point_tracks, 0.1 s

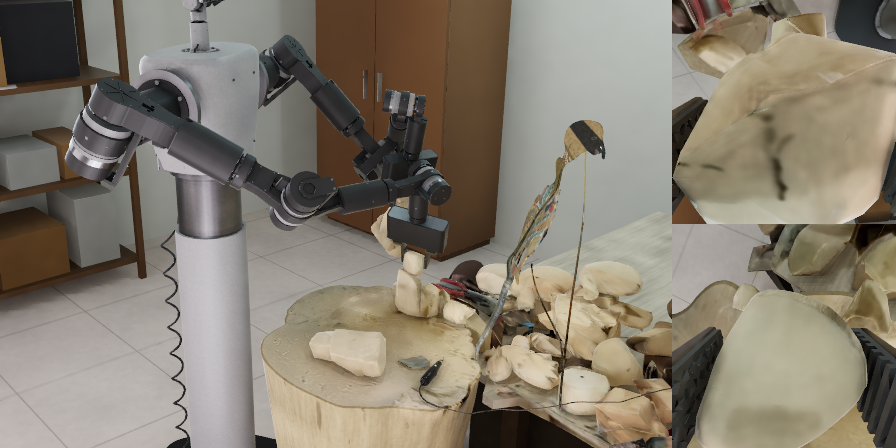R 198 88 1999, 3 73 69, 91 27 -32, 53. L 180 -62 2147, -10 81 57, -90 16 -40, 61. Camera 914, 0 -94 -34
0: (417.6, 224.3, 1.917)
1: (401.9, 255.1, 2.011)
2: (429.3, 263.4, 1.987)
10: (410.1, 162.5, 2.078)
11: (389.9, 203.3, 2.131)
12: (416.2, 198.6, 2.163)

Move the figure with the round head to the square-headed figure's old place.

0: (416.0, 221.2, 1.915)
1: (408.1, 254.4, 2.002)
2: (420.0, 258.1, 1.992)
10: (410.2, 162.5, 2.078)
11: (396.6, 202.0, 2.139)
12: (409.6, 199.8, 2.155)
